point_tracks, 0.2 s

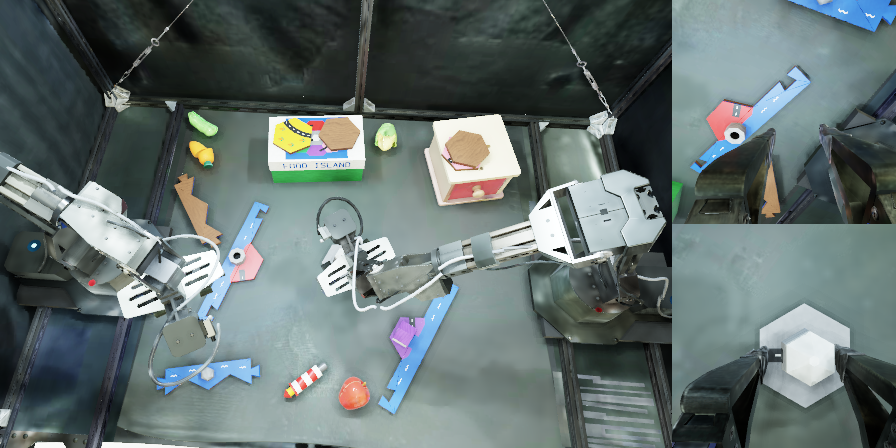R 13 75 913, -30 -9 95, 85 -48 22, 50. L -247 123 752, -2 42 91, -89 40 -21, 34. Camera 890, 1 -41 -91
0: (363.0, 272.0, 0.799)
1: (327.7, 269.2, 0.905)
2: (356.7, 252.4, 0.921)
10: (166.3, 274.2, 0.643)
11: (174.1, 304.1, 0.746)
12: (204.7, 290.1, 0.757)

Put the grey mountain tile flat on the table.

0: (364.2, 272.2, 0.796)
1: (328.1, 269.4, 0.902)
2: (357.5, 252.3, 0.918)
10: (166.4, 274.2, 0.643)
11: (173.6, 304.2, 0.746)
12: (205.0, 290.0, 0.758)
